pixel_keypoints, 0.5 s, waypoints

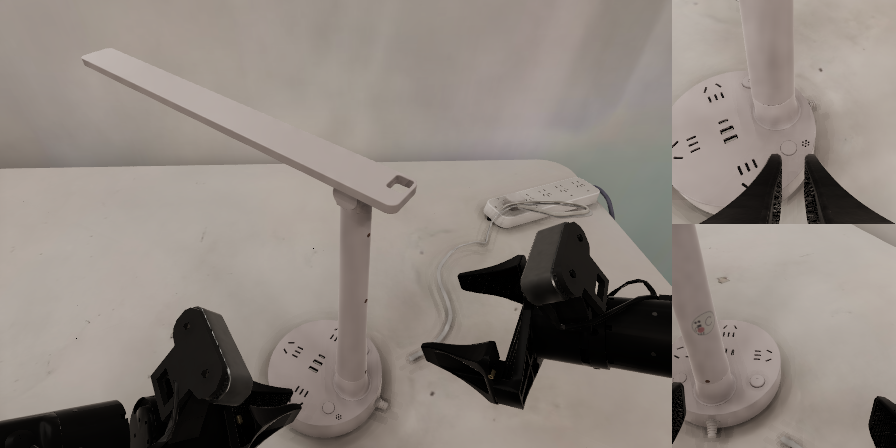R 124 93 401, -76 4 65, 53 -54 65, 99. L -52 177 376, 71 15 69, 53 54 -66, 11. Camera 474, -1 -77 -64

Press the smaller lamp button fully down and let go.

R756658497597703496637578503 L244827352440852274387679457
